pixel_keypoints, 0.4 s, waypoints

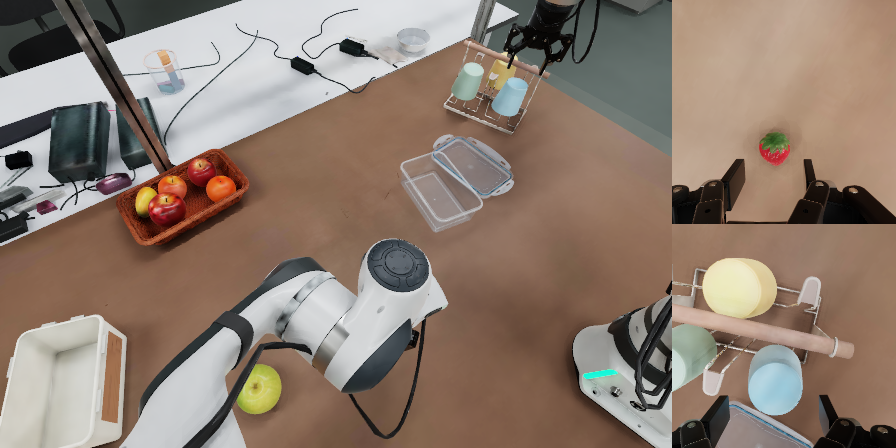R 495 -407 955, 0 55 83, 93 30 -20, 76. L 77 220 705, 4 51 86, 92 31 -23, 53. Camera 773, -1 -55 -83

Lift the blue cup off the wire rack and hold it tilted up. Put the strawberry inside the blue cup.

R709201500671266499705276501 L543643500558681499521658501
